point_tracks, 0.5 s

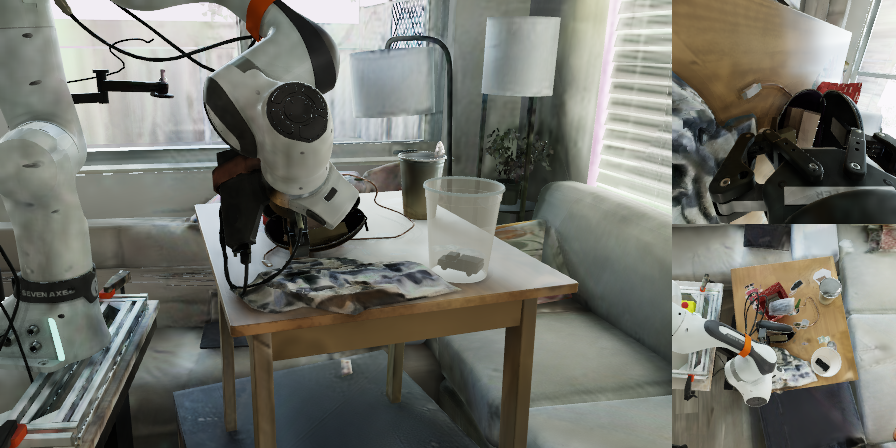R -72 3 967, -9 37 92, -18 -92 35, 77. Camera 327, 0 -96 -29
0: (293.3, 194.9, 0.856)
1: (296.4, 253.6, 0.950)
2: (287.2, 198.8, 0.984)

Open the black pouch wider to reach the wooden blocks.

0: (293.6, 193.8, 0.854)
1: (297.0, 252.5, 0.948)
2: (287.7, 197.9, 0.982)
